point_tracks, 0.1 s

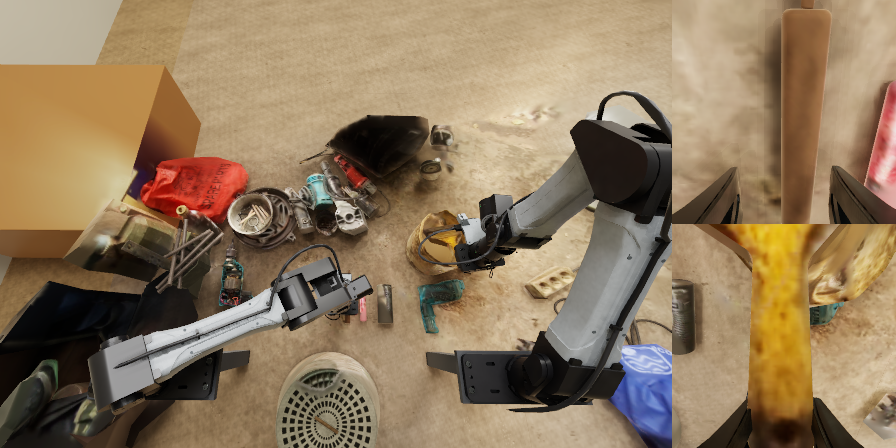R 339 104 768, 1 36 93, 99 -15 4, 28. L 28 281 991, 13 39 91, 99 -4 -12, 44. Camera 1059, 0 -37 -93
0: (486.7, 251.0, 0.656)
1: (456.4, 264.9, 0.767)
2: (474.3, 262.1, 0.769)
10: (340.5, 301.7, 0.881)
11: (353.9, 306.9, 0.987)
12: (335.0, 307.1, 0.995)

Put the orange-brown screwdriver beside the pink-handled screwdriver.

0: (458.6, 269.5, 0.666)
1: (433.0, 274.6, 0.781)
2: (446.8, 273.2, 0.782)
10: (339.7, 294.6, 0.847)
11: (355.7, 299.8, 0.952)
12: (335.7, 299.6, 0.963)
